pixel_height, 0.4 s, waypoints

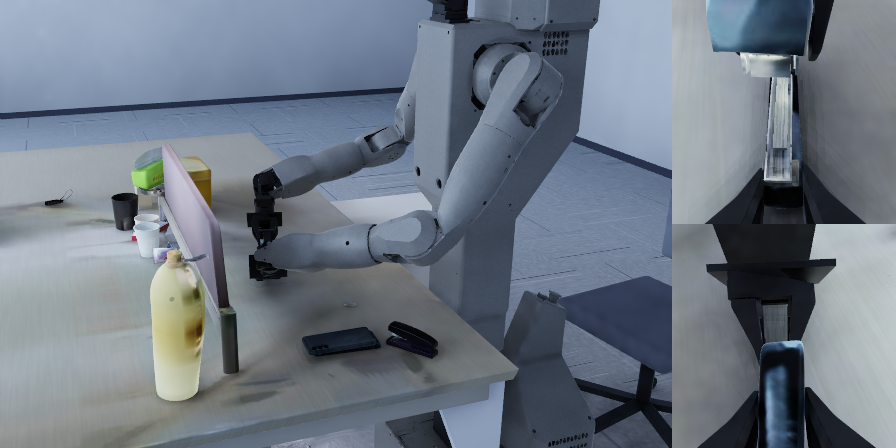R -203 810 2052, 7 56 -82, -100 0 -8, 28. L -194 873 2001, -11 55 83, 99 0 13, 22. Camera 887, 0 34 94, 100 0 0

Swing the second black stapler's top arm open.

R265228105479500498497 L268272012498499500479
